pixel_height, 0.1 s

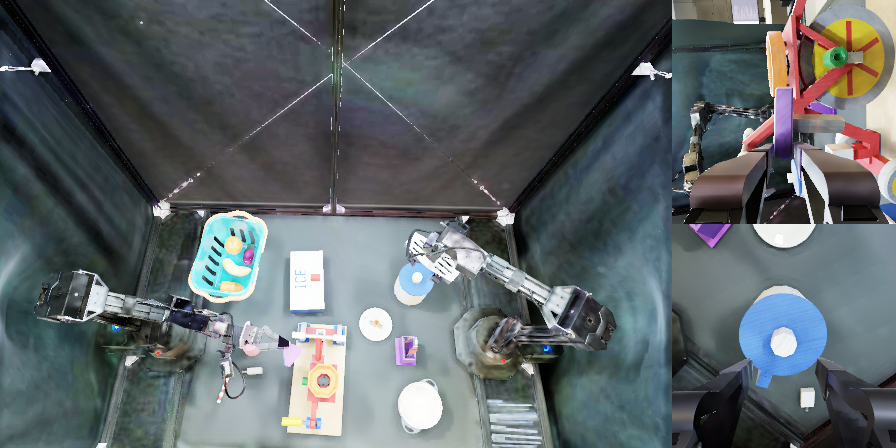R 259 1056 384, -2 100 2, -71 -3 70, 51. L -109 1061 185, 95 16 -26, -14 99 9, 13. Camera 1247, 2 90 44, 100 -2 0

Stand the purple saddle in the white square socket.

R421270184498501498501 L293331186494488490487
